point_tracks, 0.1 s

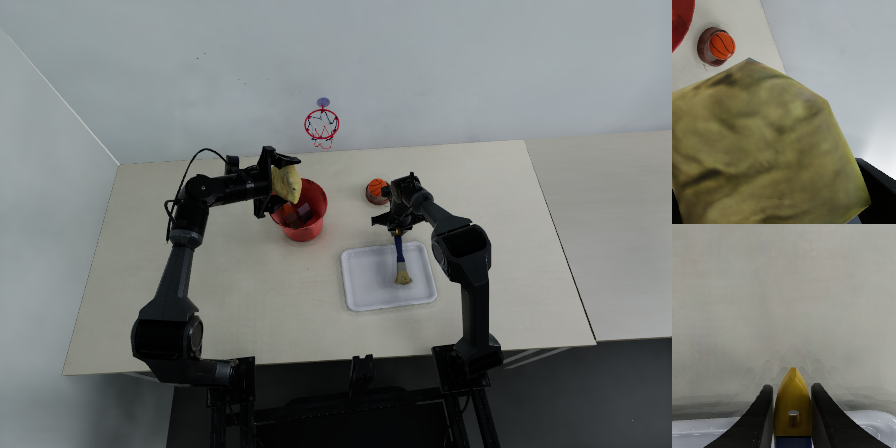R 184 22 1151, 2 50 86, 100 -6 1, 20. L -105 -102 865, 71 -21 67, 23 -84 -49, 85. Camera 1071, -2 -47 -88
0: (402.1, 210.0, 1.048)
1: (390.5, 231.6, 1.151)
2: (403.6, 230.8, 1.152)
10: (243.3, 186.6, 0.784)
11: (293.5, 157.7, 0.839)
12: (285.8, 199.3, 0.891)

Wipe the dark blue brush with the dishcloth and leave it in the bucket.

0: (401.2, 196.4, 0.998)
1: (386.2, 217.8, 1.104)
2: (399.2, 217.7, 1.106)
10: (243.4, 186.7, 0.784)
11: (292.9, 160.9, 0.843)
12: (286.4, 196.6, 0.887)
